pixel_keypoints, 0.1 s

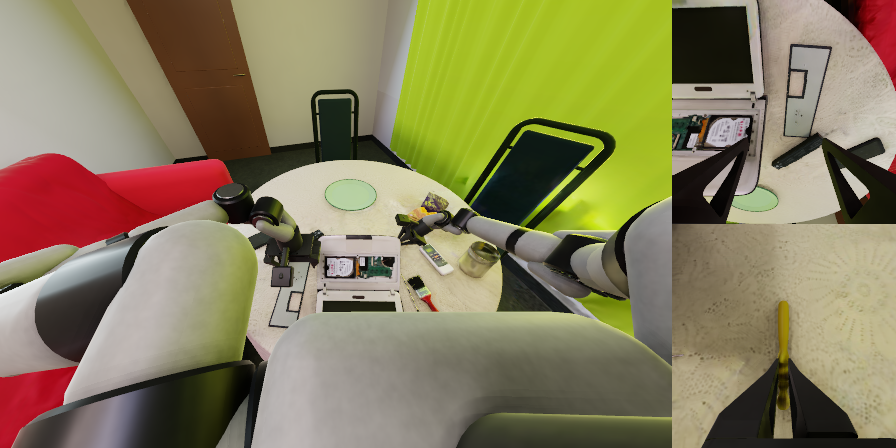R 246 74 744, -61 56 56, 0 -71 70, 11. L -106 110 517, 3 70 72, -100 0 4, 89. Base. Camera 602, -1 -70 -71

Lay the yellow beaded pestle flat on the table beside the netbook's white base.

R588503500562530506561524495 B500500500
